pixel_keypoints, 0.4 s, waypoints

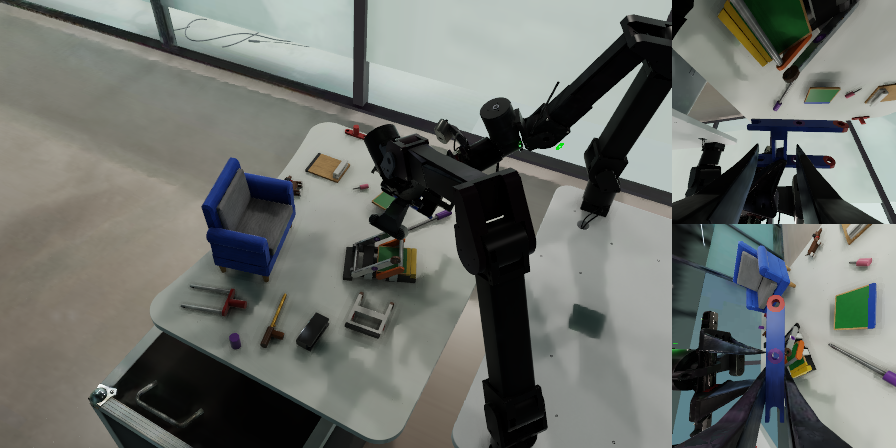R 196 -82 1234, -86 49 18, 31 21 93, 18. L 167 -54 1205, 31 22 93, -79 -49 38, 41. Camera 1024, 0 -66 -75

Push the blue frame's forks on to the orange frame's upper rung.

R647396500594438507595442493 L573440525573454521595474524
